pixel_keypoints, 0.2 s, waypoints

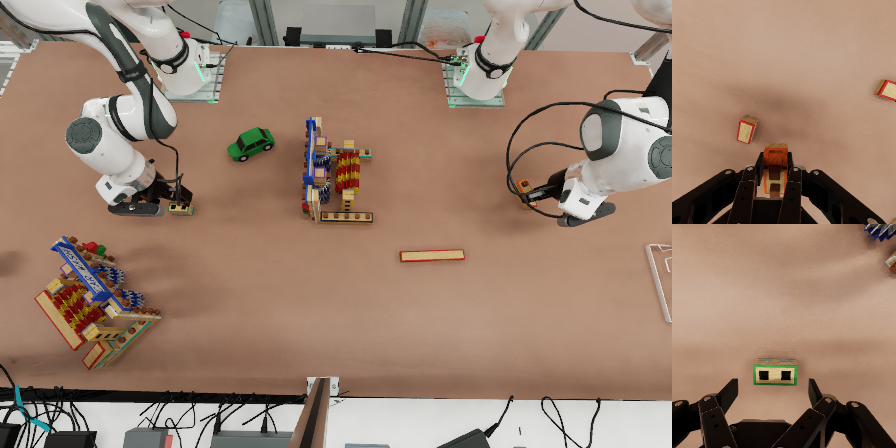R -480 -60 933, 0 32 95, -100 -3 1, 87. L 543 -77 881, -4 12 99, -95 30 -8, 32. Camera 935, 0 -32 -95

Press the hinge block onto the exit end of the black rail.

R317442500359469500320468500 L710460498675472500681469497
